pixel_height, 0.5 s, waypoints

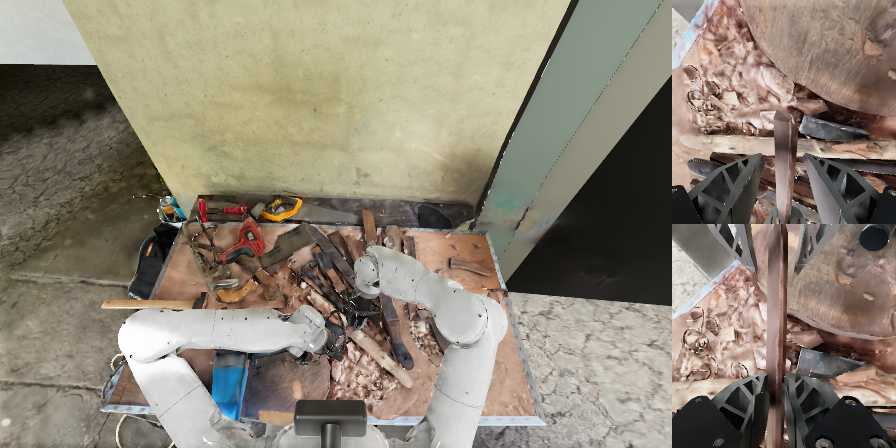R 64 1019 434, -21 93 -30, -71 7 71, 10. L -3 1008 365, 29 94 19, -71 8 70, 30. Camera 1174, 1 77 64, 100 -1 0

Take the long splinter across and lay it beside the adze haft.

R354325155500500500490 L334346149500500500499
